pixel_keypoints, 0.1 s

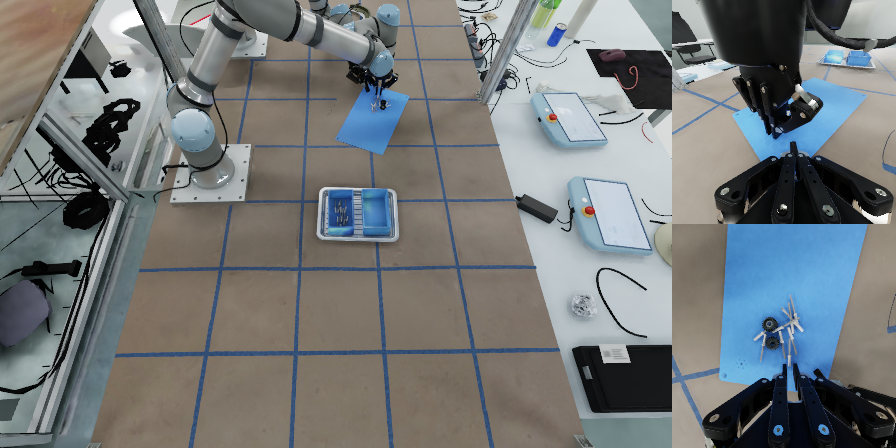R 172 -531 1397, 0 47 88, -97 -20 11, 13. L 127 -547 1410, 36 92 13, -90 38 -21, 0. Camera 993, 0 -48 -88

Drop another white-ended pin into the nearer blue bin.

R546266503545305504540304503 L521255500529300500533298500
